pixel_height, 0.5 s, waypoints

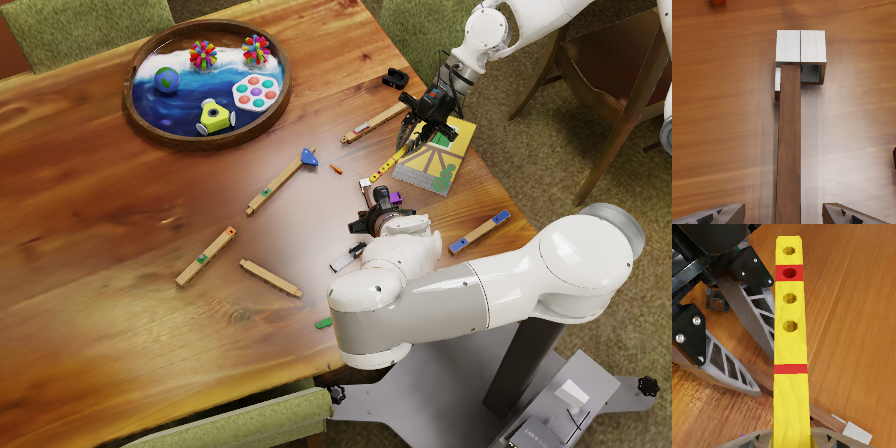R 139 1051 808, -54 72 -44, -72 -13 68, 12. L 81 1181 734, -18 69 70, 97 0 26, 27. Camera 1204, 0 86 51, 100 0 0

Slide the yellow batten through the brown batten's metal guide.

R403152153500500500488 L372211012500500500501
